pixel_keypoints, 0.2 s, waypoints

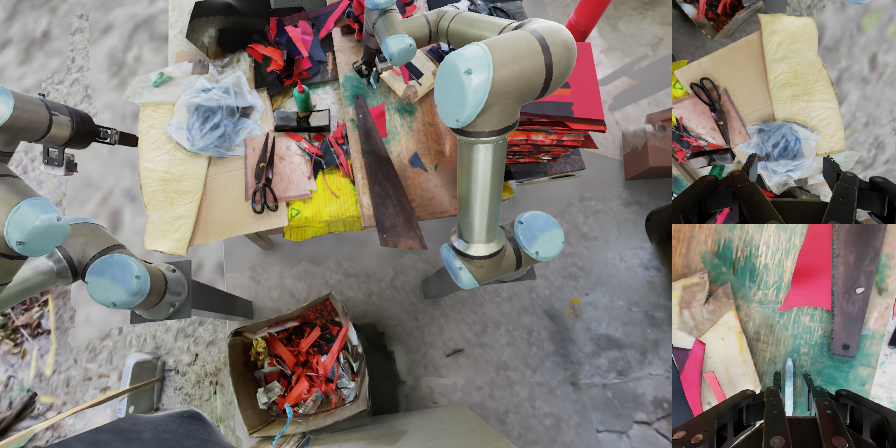R 117 -467 1198, 2 28 96, -94 32 -8, 25. L -478 -188 822, 9 -8 99, -98 -19 7, 71. Camera 1043, -1 -28 -96

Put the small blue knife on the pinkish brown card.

R539244503542282502532287503 L243359500265367500305378500
